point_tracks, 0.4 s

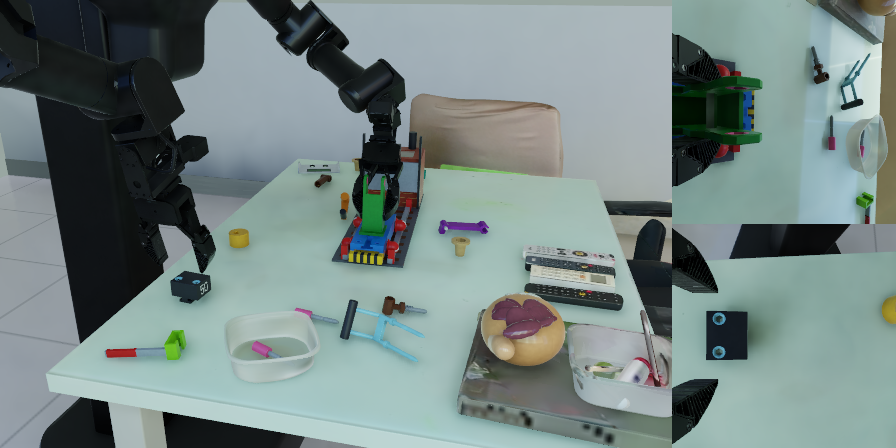R -271 71 1122, 10 81 59, 93 14 -34, 81. L 78 -24 1315, -16 91 -38, -98 -9 19, 42. Camera 556, 0 -93 -37
0: (166.6, 208.7, 1.051)
1: (160.0, 259.5, 1.139)
2: (208.1, 268.5, 1.104)
10: (381.2, 162.1, 1.360)
11: (359.1, 211.2, 1.321)
12: (388.3, 213.7, 1.309)

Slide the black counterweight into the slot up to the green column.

0: (168.9, 216.8, 1.061)
1: (162.0, 266.5, 1.148)
2: (210.2, 275.8, 1.114)
10: (381.2, 162.3, 1.360)
11: (368.8, 212.2, 1.316)
12: (378.3, 213.0, 1.312)
